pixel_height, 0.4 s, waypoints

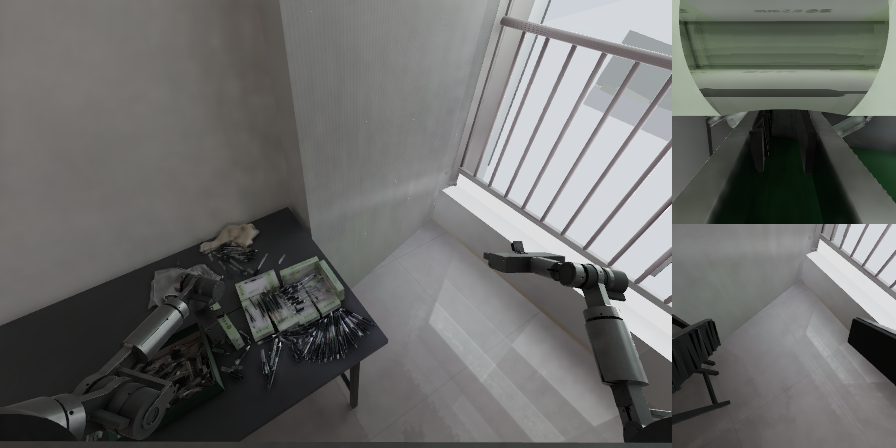R 506 819 640, -2 68 73, 100 2 0, 96. L -443 1028 498, 0 100 0, 66 0 -75, 16. Base. Camera 1055, -2 72 70, 100 3 0

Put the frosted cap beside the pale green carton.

L215330044500500500499
